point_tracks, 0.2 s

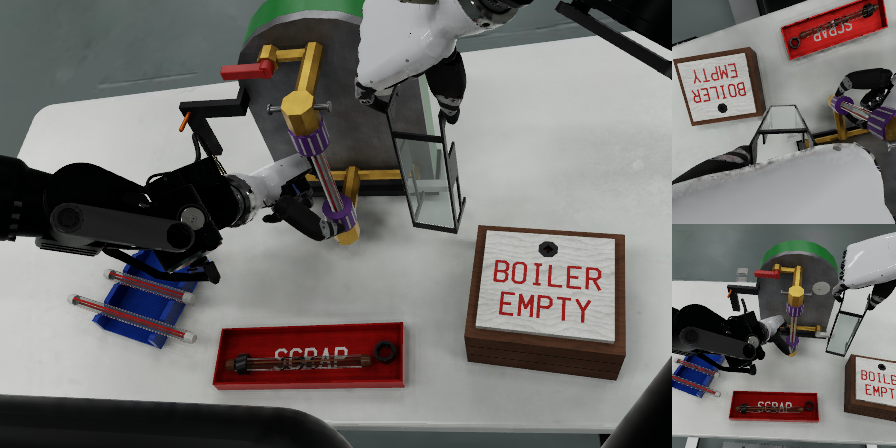R 75 -103 601, 17 63 75, -91 -19 37, 52, tips -42 116 190, -42 183 204, -49 122 152, -69 128 142, -89 134 133. L 3 -15 794, 83 30 47, -6 -79 61, 36, tips 37 92 198, 40 163 210, 44 111 154, 66 116 149, 87 119 142. Camera 714, -22 -54 -81
0: (405.0, -3.5, 0.510)
1: (455.2, 118.0, 0.587)
2: (381.1, 108.1, 0.614)
3: (-0.042, 0.116, 0.190)
4: (-0.042, 0.183, 0.204)
5: (-0.049, 0.122, 0.152)
6: (-0.069, 0.128, 0.142)
7: (-0.089, 0.134, 0.133)
10: (250.2, 179.8, 0.738)
11: (336.8, 194.6, 0.811)
12: (339.5, 230.3, 0.777)
13: (0.037, 0.092, 0.198)
14: (0.040, 0.163, 0.210)
15: (0.044, 0.111, 0.154)
16: (0.066, 0.116, 0.149)
17: (0.087, 0.119, 0.142)

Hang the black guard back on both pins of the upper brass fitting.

0: (393.4, 2.1, 0.503)
1: (438.0, 121.9, 0.584)
2: (378.8, 115.3, 0.604)
3: (-0.042, 0.115, 0.191)
4: (-0.042, 0.184, 0.204)
5: (-0.049, 0.122, 0.151)
10: (250.2, 180.0, 0.738)
11: (337.0, 198.8, 0.807)
12: (339.2, 225.9, 0.781)
